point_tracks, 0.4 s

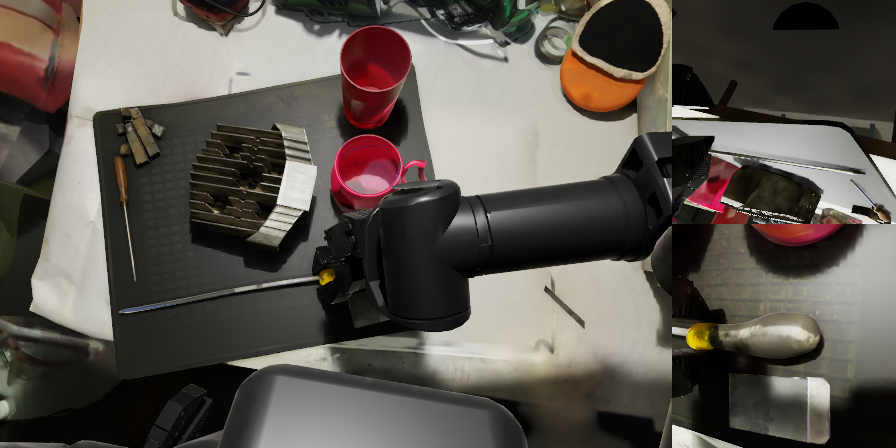R -16 80 833, -31 26 91, 25 95 -19, 23. L -195 247 791, 44 -68 58, -9 -68 -73, 26. Camera 856, 1 -20 -98
0: (352.0, 261.3, 0.724)
1: (321.5, 263.7, 0.838)
2: (328.5, 291.8, 0.829)
10: (142.9, 480.6, 0.721)
11: (193.0, 392.2, 0.774)
12: (201.8, 406.8, 0.807)

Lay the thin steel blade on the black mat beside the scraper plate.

0: (353.3, 260.3, 0.710)
1: (321.0, 258.0, 0.825)
2: (330.5, 296.4, 0.814)
10: (143.0, 480.6, 0.721)
11: (193.1, 392.3, 0.774)
12: (202.0, 406.9, 0.808)
